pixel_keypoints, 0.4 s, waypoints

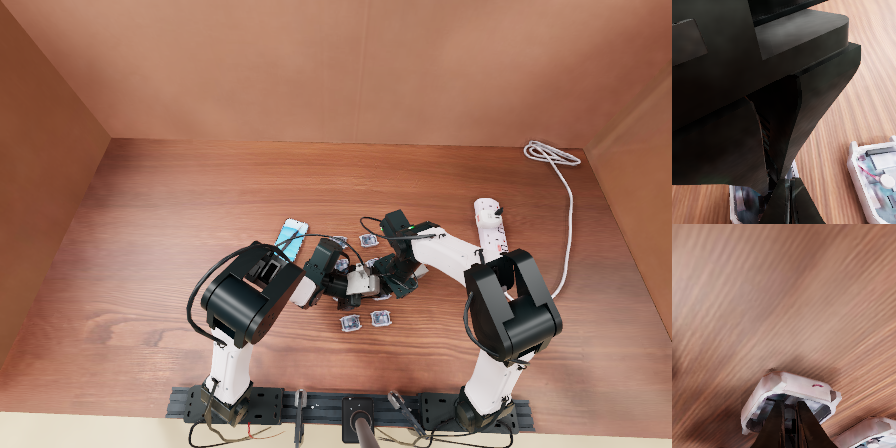R 121 169 865, -25 59 77, 52 75 -41, 6. L 97 178 856, 87 28 39, -7 88 -47, 0. Camera 859, 2 -47 -88

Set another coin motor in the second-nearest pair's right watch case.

R567563498543589501552607495 L497593503537613504537602504
